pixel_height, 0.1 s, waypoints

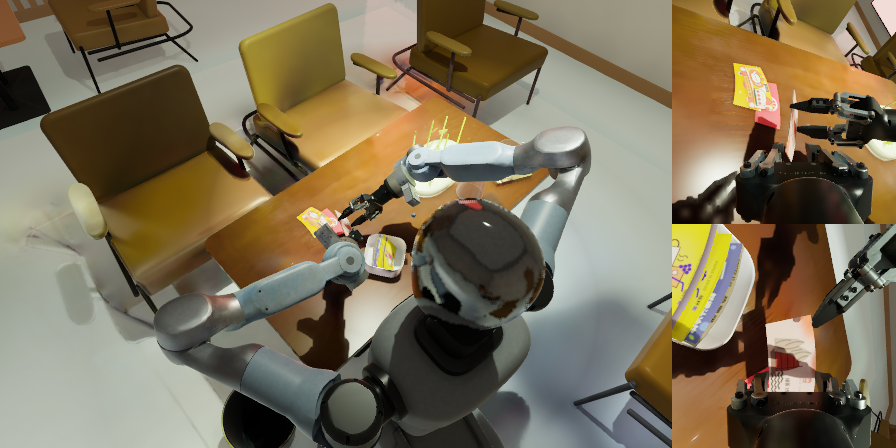R 43 1008 778, -73 66 -19, -64 -75 -16, 57. L 47 977 706, 8 66 74, 75 -53 39, 29. Camera 1098, 1 79 61, 100 -1 0

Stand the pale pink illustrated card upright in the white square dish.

R346222090500500500494 L348236109509507492501
